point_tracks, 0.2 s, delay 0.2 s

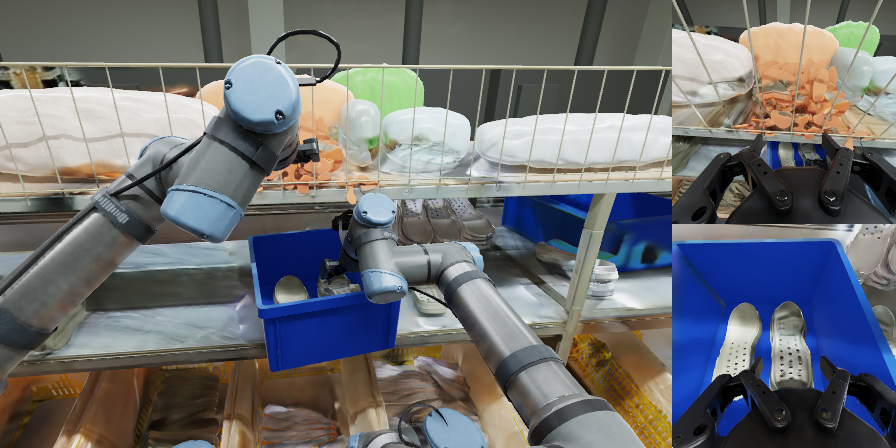R 26 141 914, -16 54 83, 96 -10 25, 87. L -110 -110 656, -12 6 99, 99 -11 13, 88. Camera 586, 0 -93 -36
0: (355.6, 257.3, 0.815)
1: (325.9, 281.8, 0.901)
2: (365.8, 276.2, 0.927)
10: (273.1, 146.2, 0.537)
11: (305.5, 161.7, 0.663)
12: (246.6, 166.6, 0.649)

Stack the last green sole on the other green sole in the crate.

0: (365.7, 258.8, 0.762)
1: (339.0, 265.6, 0.878)
2: (381.7, 258.1, 0.883)
10: (273.0, 146.2, 0.537)
11: (305.5, 161.7, 0.663)
12: (246.6, 166.5, 0.649)
